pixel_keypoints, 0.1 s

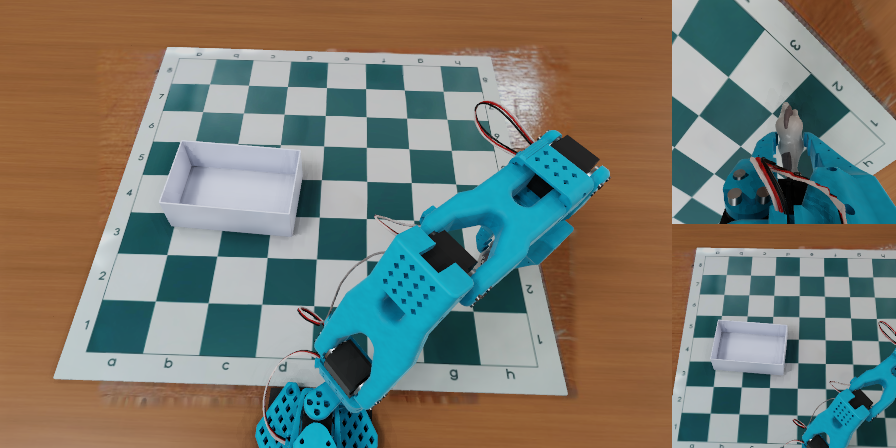R 160 28 484, -6 51 86, 64 68 -36, 20. Camera 476, 2 -54 -84

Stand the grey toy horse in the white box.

R701415471643513471658534485
